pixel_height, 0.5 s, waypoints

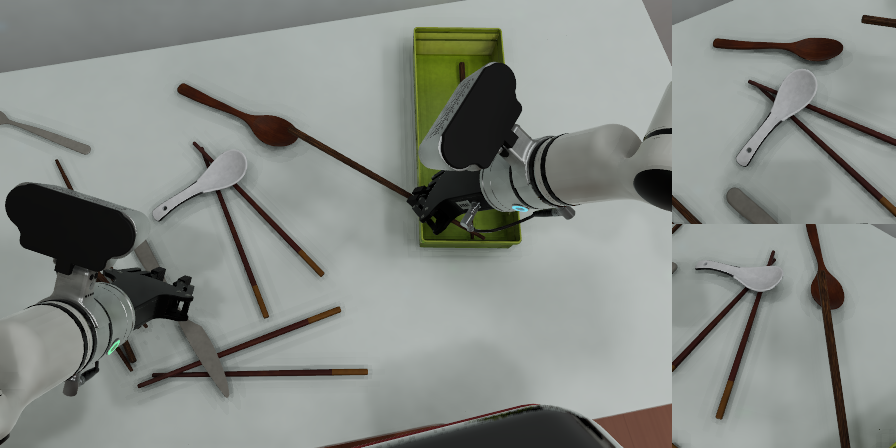R 92 682 310, -43 86 27, 53 0 85, 5. L -170 672 213, 15 86 48, 95 1 -31, 22. Camera 781, 0 92 38, 100 0 0

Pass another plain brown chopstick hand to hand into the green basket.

R443174091500560500495 L125291082500435500499
